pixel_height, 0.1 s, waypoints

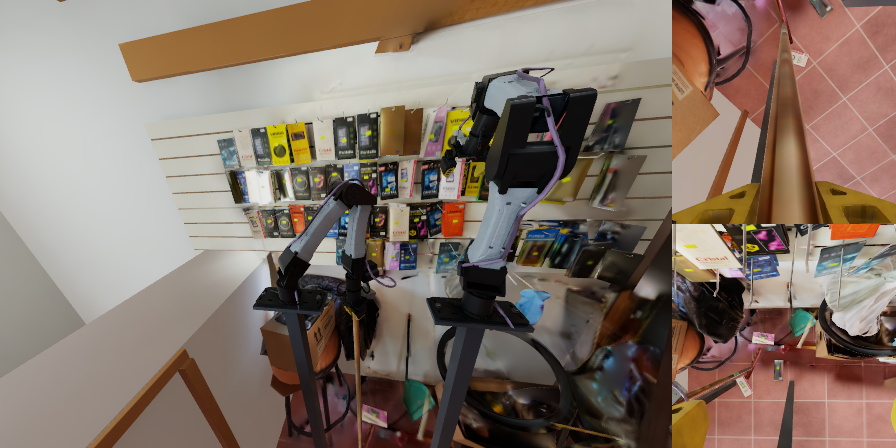R 408 101 635, 6 87 49, 99 1 -14, 82. L 32 609 562, 1 100 0, 65 0 -76, 22. Camera 672, -3 36 93, 100 7 0

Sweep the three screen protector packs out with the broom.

R462174570500499500501 L356313064502500499478
